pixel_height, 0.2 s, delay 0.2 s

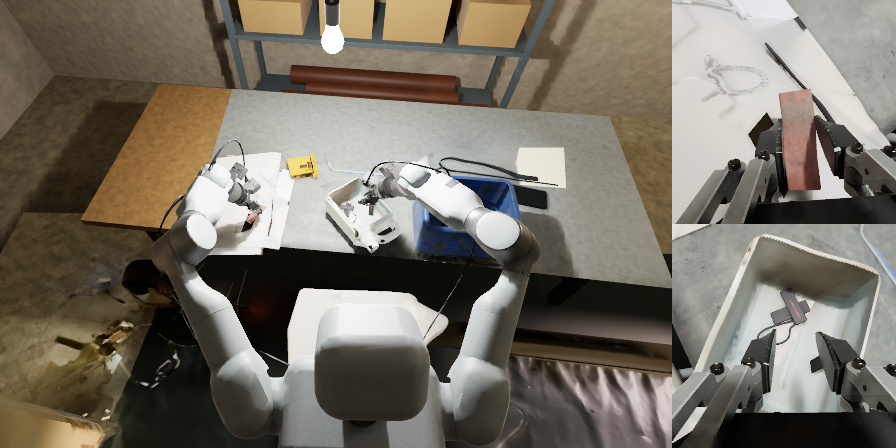R 86 1098 826, -42 83 37, 60 -5 80, 36. L -296 1150 815, 21 94 27, 80 0 -60, 26. Camera 1240, -1 84 55, 100 1 0

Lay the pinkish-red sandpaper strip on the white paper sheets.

R360199133500499500501 L233214050500491501474
